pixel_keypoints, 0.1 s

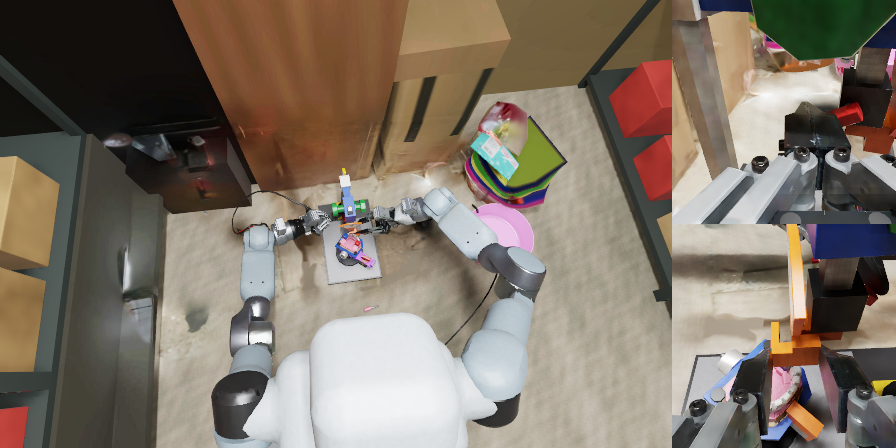R 68 16 1380, -84 27 47, -12 -94 31, 28. L 24 -36 1375, 92 -30 26, 37 88 -30, 0. Camera 1493, -1 -34 -94

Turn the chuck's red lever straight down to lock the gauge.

R552493500521514502519500498 L474503506508491506506483506
